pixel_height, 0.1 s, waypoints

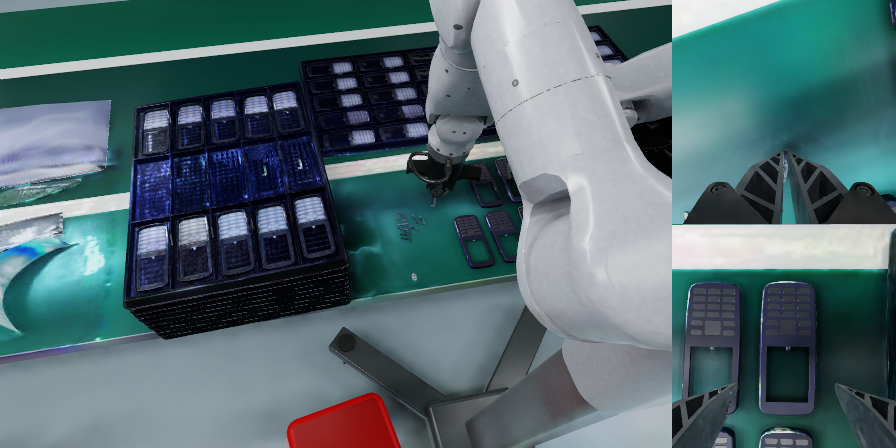R 388 704 594, -4 97 25, 99 0 17, 65. L 205 750 566, 1 100 5, 99 0 -17, 3. Camera 762, -1 83 56, 100 1 0

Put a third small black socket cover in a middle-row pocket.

R527174058500500500501 L437196031500502500497
